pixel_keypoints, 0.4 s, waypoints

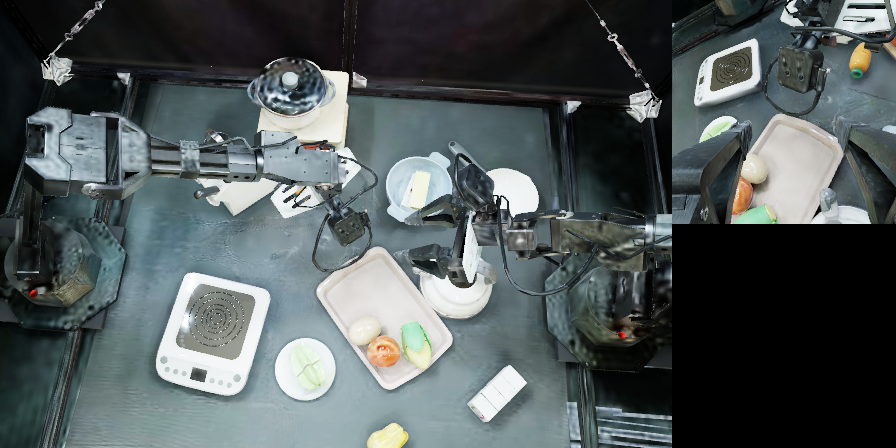R 106 20 849, -89 2 45, 30 -72 63, 63. L -51 -65 1010, -16 8 98, 81 -55 18, 63. Camera 983, 1 -37 -93

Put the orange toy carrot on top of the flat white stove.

R651518500 L477433553489428546452465548
